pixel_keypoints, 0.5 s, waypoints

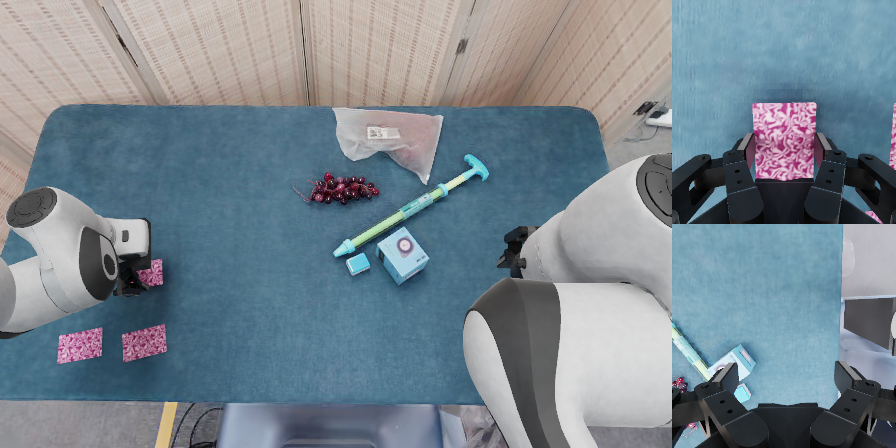R 236 100 557, 4 36 93, -3 93 -36, 85. L -411 103 863, 2 39 92, 18 91 -39, 52. Camera 864, -1 -39 -92

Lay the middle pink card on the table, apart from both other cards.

L281544516309582523309562505
